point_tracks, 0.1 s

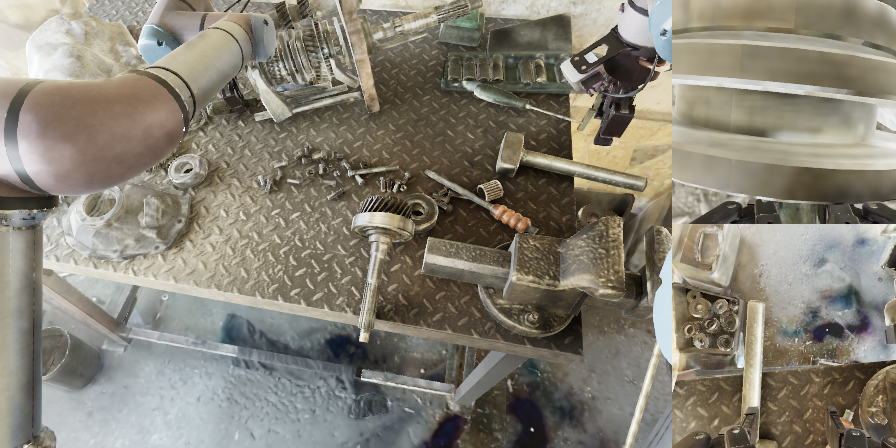R 429 -156 762, 11 57 82, -32 80 -51, 56. L -220 -275 1076, 19 50 85, 23 81 -53, 31. Camera 781, -7 -52 -85
0: (632.1, 64.8, 0.664)
1: (603.1, 111.5, 0.781)
2: (601.8, 144.2, 0.743)
10: (218.4, 61.5, 0.975)
11: (240.8, 110.9, 1.062)
12: (238.1, 95.7, 1.090)

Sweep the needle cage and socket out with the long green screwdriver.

0: (632.2, 64.7, 0.664)
1: (603.2, 111.3, 0.781)
2: (601.8, 144.2, 0.742)
10: (216.7, 63.0, 0.972)
11: (242.2, 108.8, 1.062)
12: (238.5, 104.7, 1.074)
